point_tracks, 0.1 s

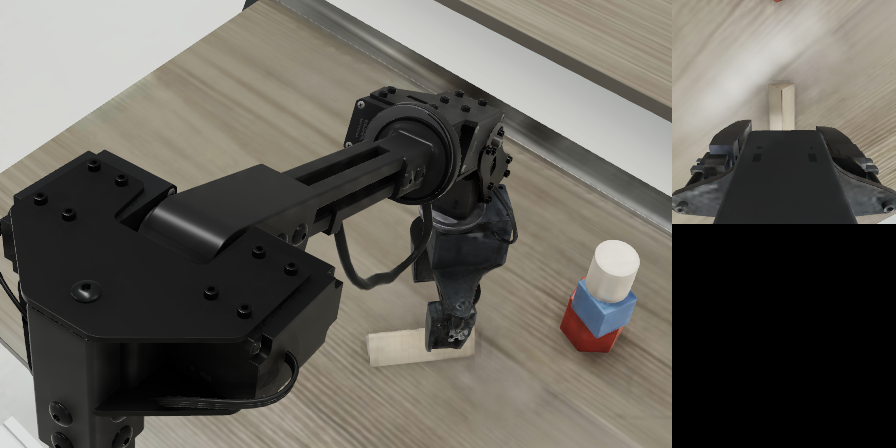R 68 51 659, 0 65 76, 11 76 -64, 47. Camera 595, 0 -65 -76
0: (454.0, 177.5, 0.568)
1: (428.8, 260.6, 0.681)
2: (446.9, 341.5, 0.638)

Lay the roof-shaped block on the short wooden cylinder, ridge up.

0: (441.8, 182.4, 0.573)
1: (416.7, 262.4, 0.687)
2: (434.9, 344.5, 0.643)
